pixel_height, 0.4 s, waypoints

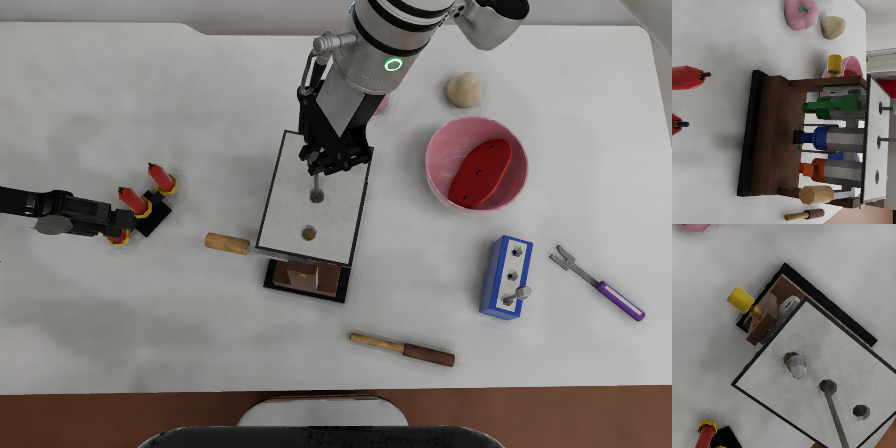R -6 485 204, -30 94 -17, 51 1 -86, 12. L -224 553 154, 84 54 -2, 54 -84 -1, 39. Camera 782, 3 96 27, 100 -3 0

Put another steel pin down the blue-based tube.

R316175247499500500488 L112224228500500500499
